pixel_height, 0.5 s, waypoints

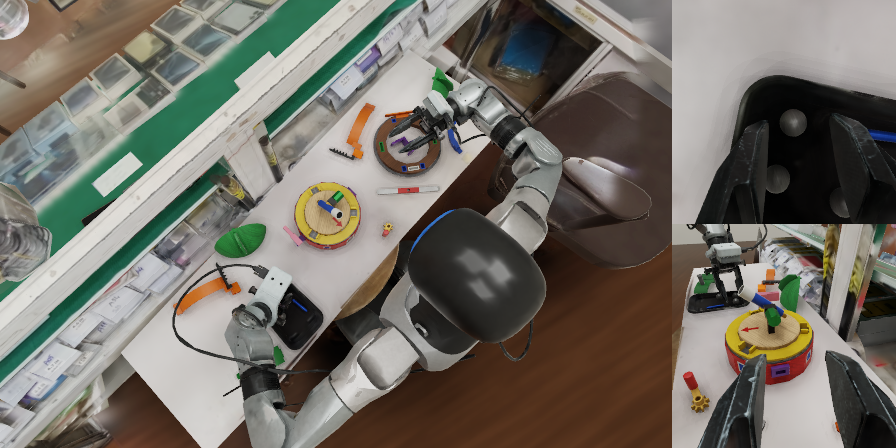R 124 759 358, -85 16 -50, -50 0 87, 31. L -121 894 67, 26 86 43, 87 -1 -50, 31. Camera 919, 0 97 24, 100 0 0

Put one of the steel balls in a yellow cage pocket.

R398142160500500500501 L281292019500499501501
